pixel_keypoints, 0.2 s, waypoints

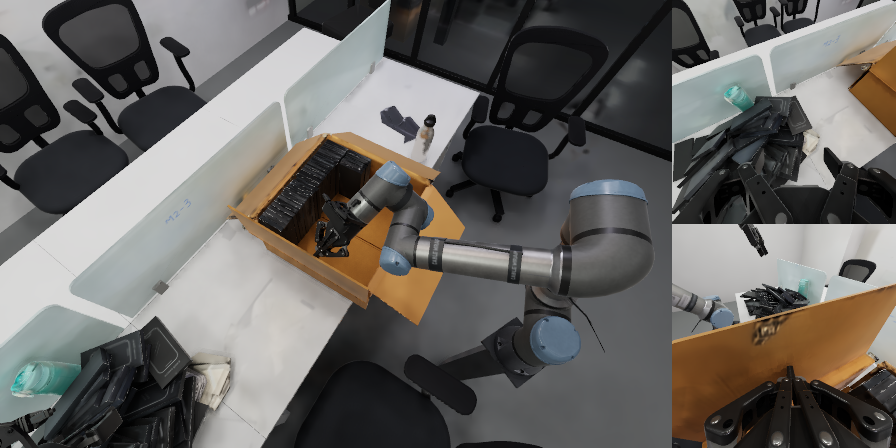R -57 90 848, -66 69 30, -56 -72 42, 0. L -458 372 575, -23 7 97, 87 -43 24, 88. Camera 1107, 0 -50 -87

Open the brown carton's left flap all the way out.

R503517486478566500474554505 L212861500287773501222825499
